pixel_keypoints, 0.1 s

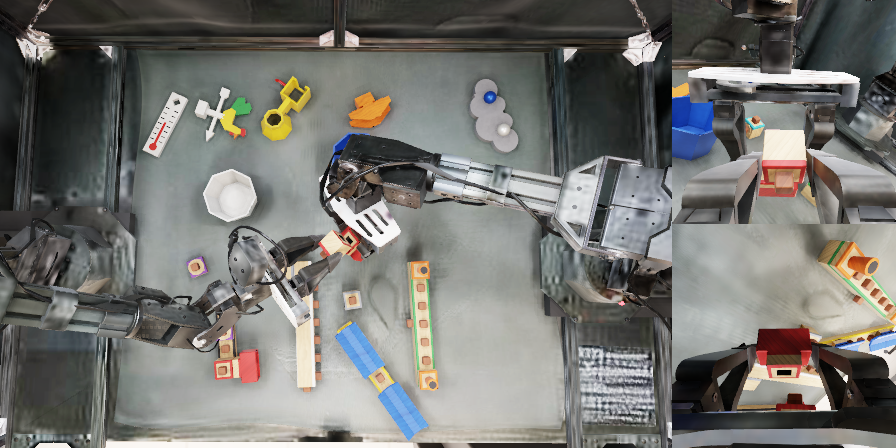R 32 27 760, 5 49 87, 57 70 -43, 52. L -11 38 699, 83 -49 27, 56 68 -47, 30. Camera 864, 1 -10 -100

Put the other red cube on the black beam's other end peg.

R515467482506507481527543489 L425595505499544506485518496
